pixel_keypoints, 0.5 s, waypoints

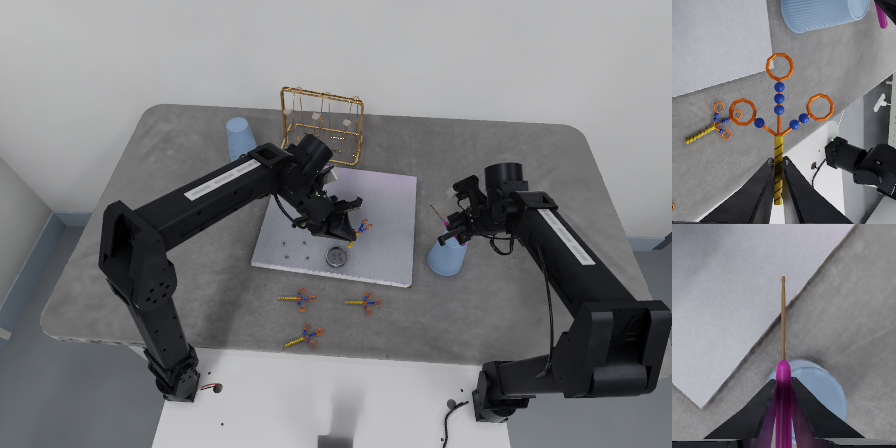R 249 7 855, -28 12 95, 86 -40 31, 8. L 28 26 783, 64 56 52, 72 -19 -67, 4. Camera 853, 2 -57 -82

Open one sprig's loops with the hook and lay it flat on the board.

R653499538617516535623510531 L530466630534499682526499663
